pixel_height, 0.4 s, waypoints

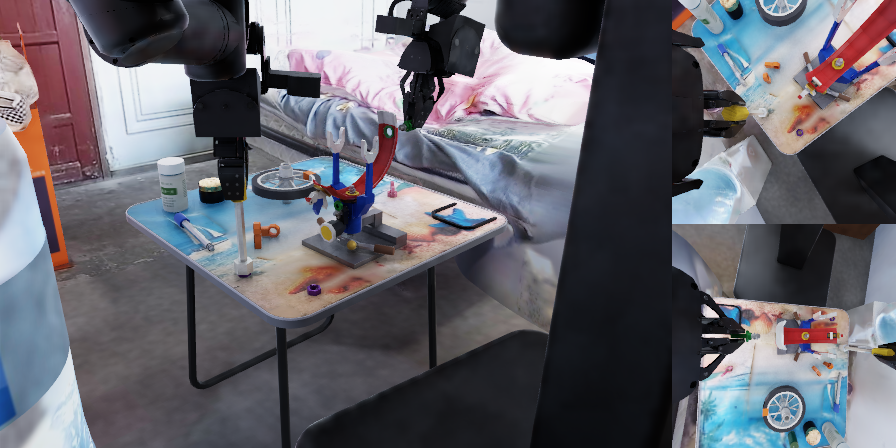R 142 263 1061, -18 97 -18, -69 0 72, 7. L -151 311 844, 0 100 0, 3 0 -100, 24. Camera 461, 0 40 92, 100 0 0

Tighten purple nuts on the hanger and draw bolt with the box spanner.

R414120198500500500493 L237192143500511500476
